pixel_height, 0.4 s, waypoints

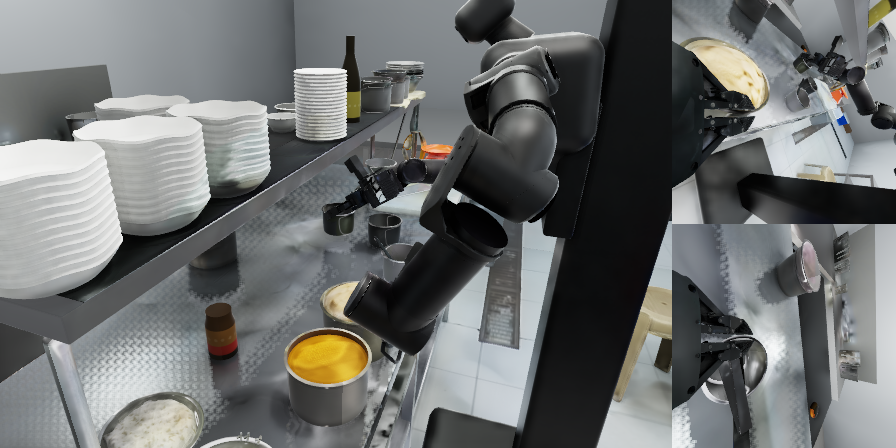R -22 589 1426, -70 58 41, 50 1 86, 10. L 134 575 847, 17 56 81, 83 36 -43, 11. Camera 701, 0 40 92, 100 0 0

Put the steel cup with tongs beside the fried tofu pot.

R331220121500479500490 L397308127500500500514
